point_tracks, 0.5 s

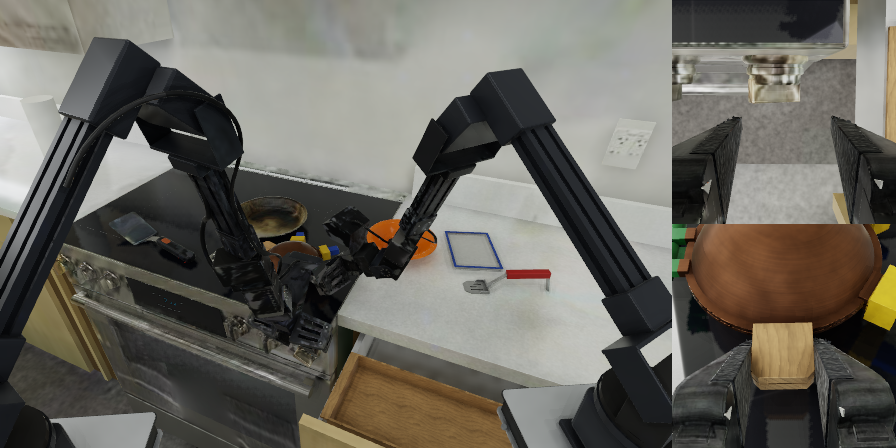R -38 105 854, -67 14 73, 63 -42 65, 34. L -65 229 746, 16 55 82, 92 21 -32, 53. Camera 596, 0 -84 -54
0: (357.6, 269.7, 0.766)
1: (309.7, 279.5, 0.836)
2: (326.3, 266.9, 0.871)
10: (283.9, 324.6, 0.648)
11: (318.8, 352.4, 0.734)
12: (284.0, 340.5, 0.758)

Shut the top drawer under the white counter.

0: (357.5, 270.8, 0.765)
1: (306.3, 283.1, 0.828)
2: (329.1, 265.4, 0.877)
10: (284.2, 324.8, 0.647)
11: (319.4, 352.7, 0.734)
12: (283.9, 340.5, 0.758)
